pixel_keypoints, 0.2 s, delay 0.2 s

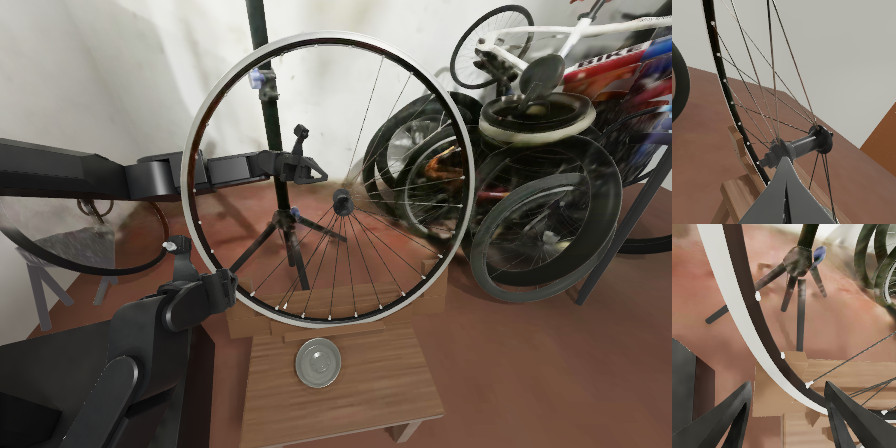R -233 119 476, 3 -4 100, 98 -21 -3, 57. L -30 -114 570, 83 33 -45, -52 17 -84, 0. Camera 588, 2 -76 -65

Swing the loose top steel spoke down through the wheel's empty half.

R329597495351576493390555499 L463402497500406489504408490
